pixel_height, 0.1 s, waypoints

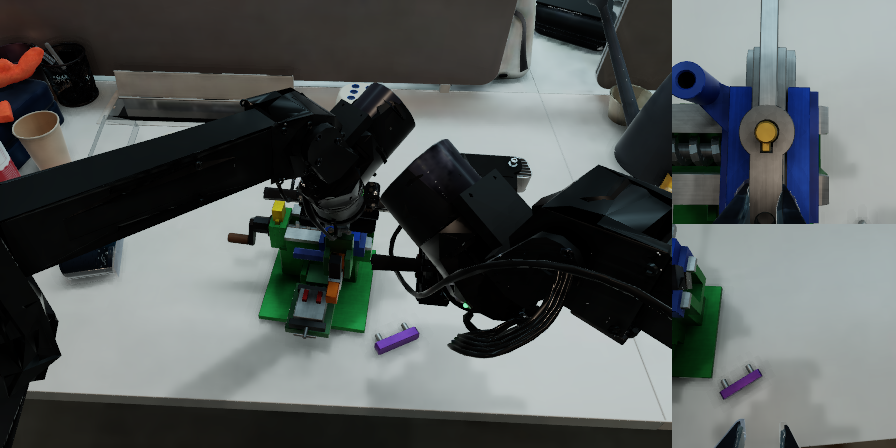R 122 399 307, 10 78 62, 99 -2 -14, 20. L 10 473 450, 8 86 51, 99 0 -16, 16. Camera 616, 0 73 68, 100 0 0

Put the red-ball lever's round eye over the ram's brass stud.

R462272216501501501499 L344215139500504500484
